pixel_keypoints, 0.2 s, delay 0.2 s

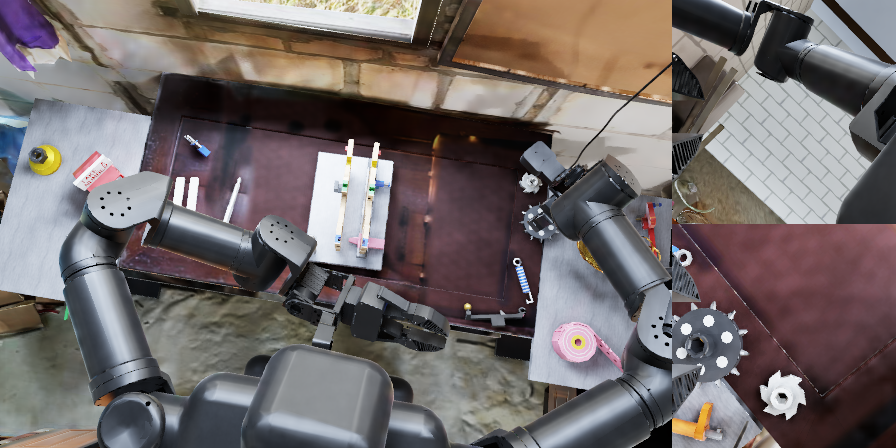R 437 -18 1303, -3 18 98, 76 -64 14, 47. L 169 179 1001, 94 28 -18, -13 80 59, 25. Camera 1376, 0 -19 -98

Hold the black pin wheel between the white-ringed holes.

R735468501701503500726471500 L537623468596673510607669500
